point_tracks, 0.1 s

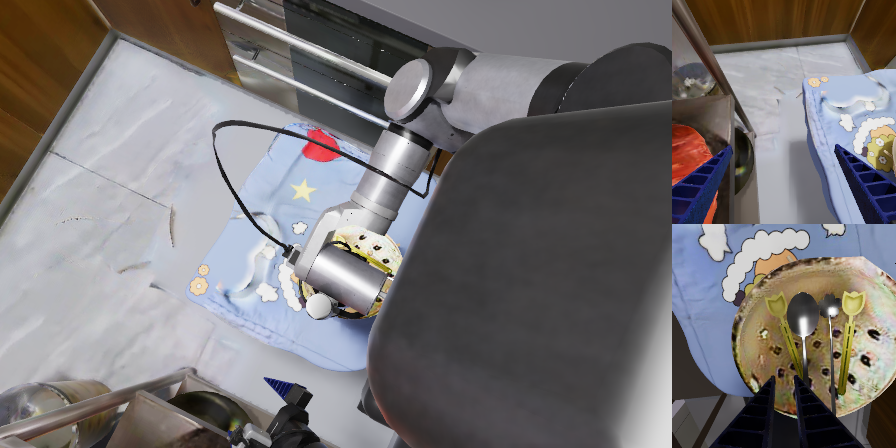R 18 125 968, -2 17 99, 51 -85 15, 20. L -147 313 845, -66 -33 67, 55 -82 14, 103. Camera 1093, 0 -18 -98
0: (347.5, 284.6, 0.850)
1: (339.9, 296.6, 0.965)
2: (350.3, 278.7, 0.971)
10: (292.4, 452.7, 0.764)
11: (270.7, 376.3, 0.853)
12: (228.8, 439.4, 0.836)

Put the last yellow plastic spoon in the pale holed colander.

0: (358.2, 263.3, 0.821)
1: (345.0, 281.7, 0.934)
2: (358.9, 257.0, 0.943)
